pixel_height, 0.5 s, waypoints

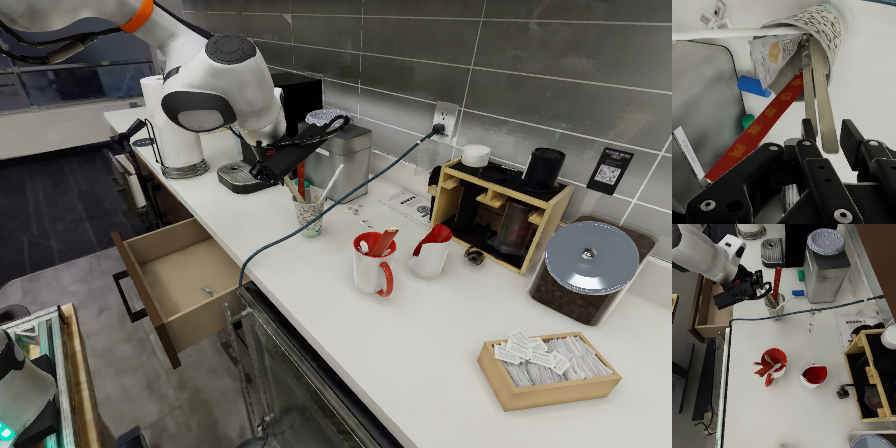R -121 338 717, 10 84 53, -72 43 -54, 25. Camera 722, 0 55 83, 100 -1 0

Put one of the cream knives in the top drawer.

R285177384499501500475
